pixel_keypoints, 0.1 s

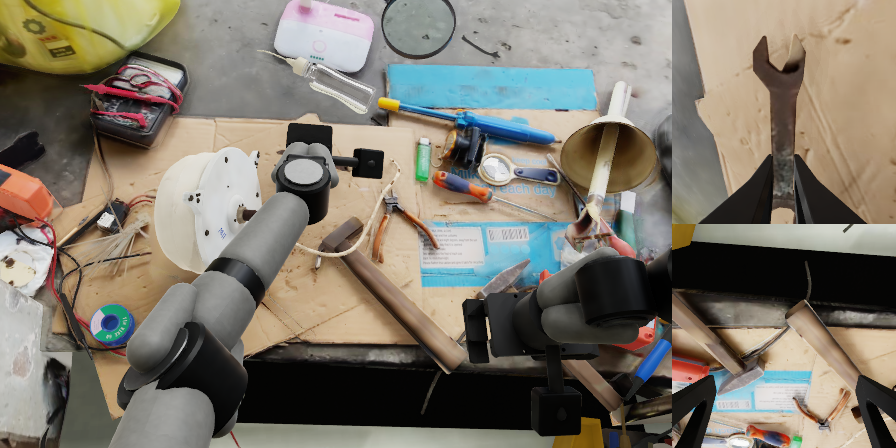R 202 137 674, -7 40 91, -100 1 -8, 89. L -42 -99 926, -3 -6 100, -7 100 5, 12. Camera 844, 6 -42 -90

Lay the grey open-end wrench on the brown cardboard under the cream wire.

L475411518477423515478405515
